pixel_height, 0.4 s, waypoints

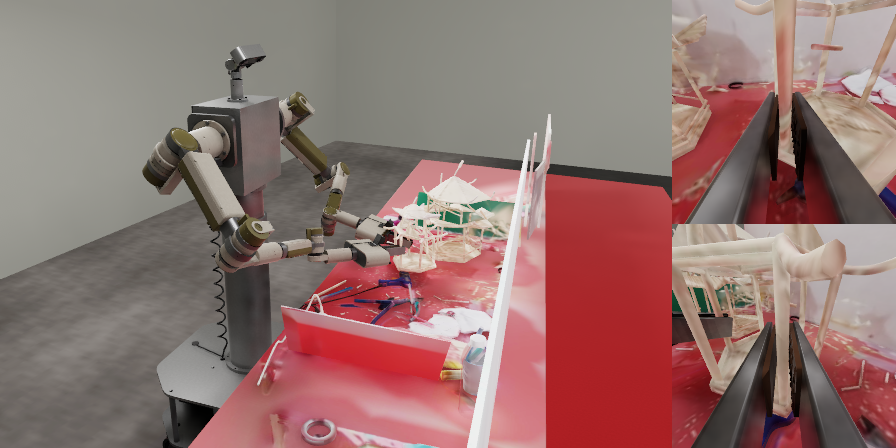R 207 729 1754, 90 9 43, 44 -1 -90, 7. L 244 750 1865, 89 23 -39, -41 3 -91, 8. Camera 866, 0 34 94, 100 0 0

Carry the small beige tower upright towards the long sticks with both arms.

R358242132500489501493 L364236109500490501492
